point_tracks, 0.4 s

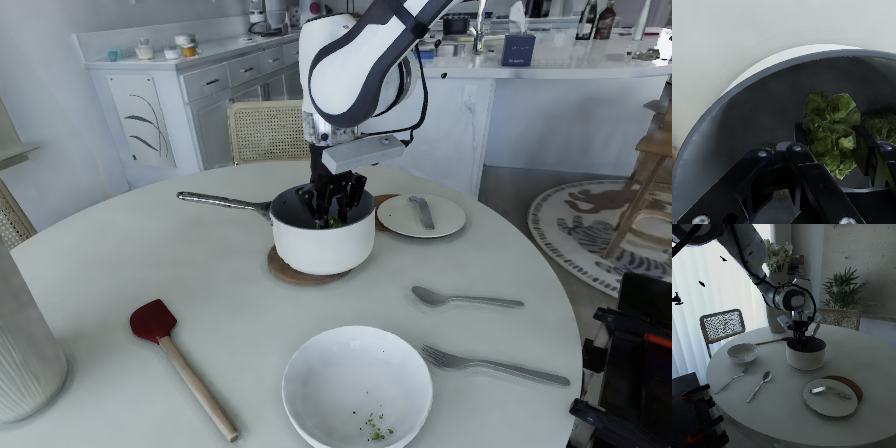R -4 4 720, 3 88 48, -83 29 -48, 32. Camera 450, -3 -87 -50
0: (331.6, 165.1, 0.663)
1: (345.1, 222.2, 0.733)
2: (322.2, 230.2, 0.708)

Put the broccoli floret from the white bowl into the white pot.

0: (329.1, 182.0, 0.684)
1: (338.7, 236.5, 0.751)
2: (324.5, 242.0, 0.736)
